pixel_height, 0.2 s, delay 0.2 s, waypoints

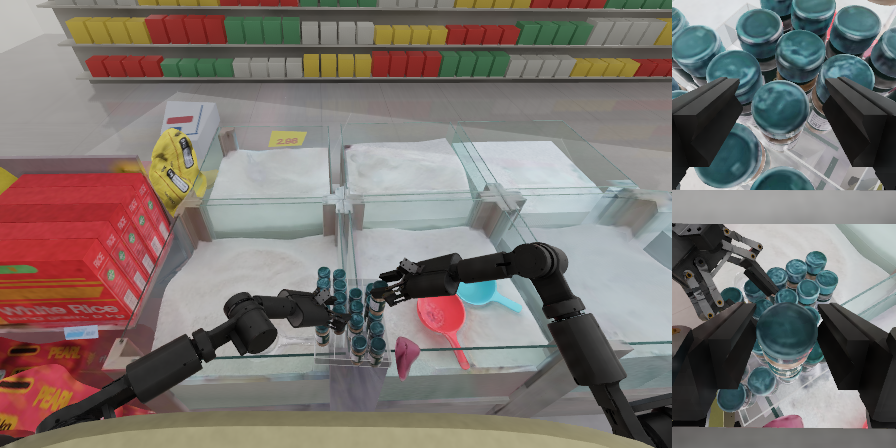R 119 652 451, -61 71 34, 49 0 87, 39. L 20 780 461, 58 71 41, 58 -1 -81, 54. Base. Camera 901, 1 70 71, 100 -1 0

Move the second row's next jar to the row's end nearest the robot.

R381286249500500500494 L339310117500500500494 B500500500
